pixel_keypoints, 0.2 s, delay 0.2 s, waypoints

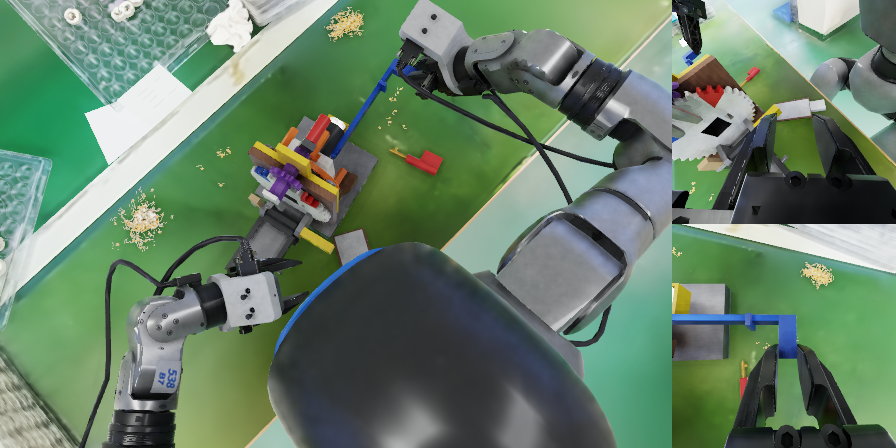R 106 -203 703, -49 -17 86, 54 -83 15, 16. L -48 68 631, 80 -19 57, 21 98 2, 34. Camera 765, 0 -19 -98

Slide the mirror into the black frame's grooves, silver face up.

R642265499574286501582268498 L401595490487635498491564504
